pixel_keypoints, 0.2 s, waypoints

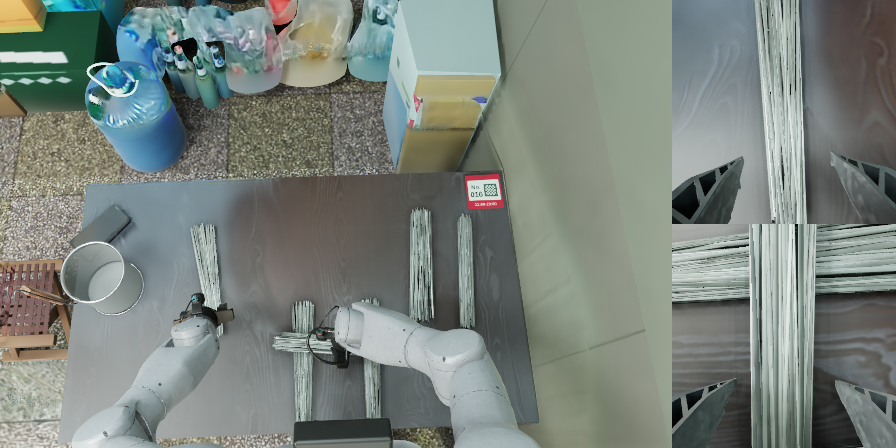R 5 305 1519, -17 32 93, 8 -94 33, 68. L -321 218 1505, -10 -17 98, 98 -19 7, 60. Camera 1571, 0 -34 -94

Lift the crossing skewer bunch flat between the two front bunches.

R511670505501709503503652505 L368652500391624500357634500
